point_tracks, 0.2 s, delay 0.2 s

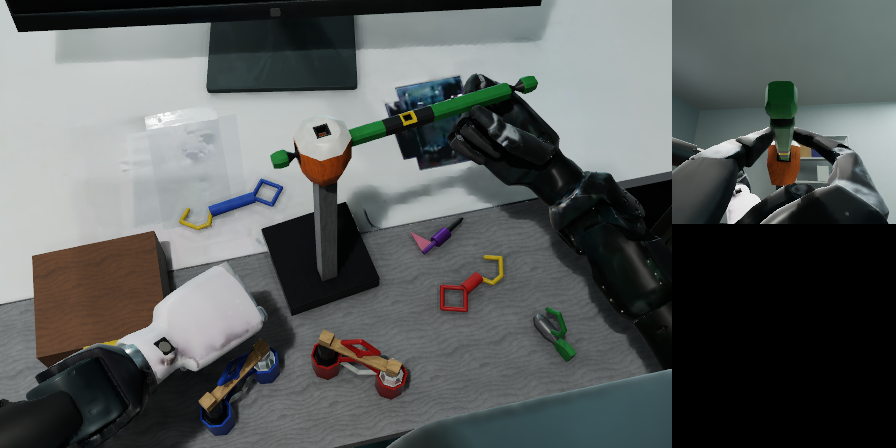R 133 -120 707, -66 -11 -74, -35 -83 43, 13, tips 3 92 172, 5 131 183, -7 91 119, -27 92 121, -46 95 119. L -108 114 803, 6 24 97, 85 -52 8, 0, tips 14 113 161, 16 140 167, 22 103 108, 41 105 108, 58 110 104. Camera 868, 0 -48 -88
0: (530.2, 126.3, 0.795)
1: (480.0, 113.6, 0.699)
2: (465.5, 87.9, 0.714)
3: (0.003, 0.092, 0.172)
4: (0.005, 0.131, 0.183)
5: (-0.007, 0.091, 0.119)
6: (-0.027, 0.092, 0.121)
7: (-0.046, 0.095, 0.119)
10: (214.5, 314.4, 0.687)
11: (246.4, 322.6, 0.804)
12: (230.8, 332.1, 0.802)
13: (0.014, 0.113, 0.161)
14: (0.016, 0.140, 0.167)
15: (0.022, 0.103, 0.108)
16: (0.041, 0.105, 0.108)
17: (0.058, 0.110, 0.104)

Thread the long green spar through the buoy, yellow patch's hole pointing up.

0: (497.5, 137.2, 0.790)
1: (440.0, 121.5, 0.697)
2: (430.9, 104.6, 0.706)
10: (214.5, 314.3, 0.687)
11: (246.5, 322.5, 0.804)
12: (230.9, 332.0, 0.802)
13: (0.014, 0.112, 0.161)
14: (0.016, 0.139, 0.166)
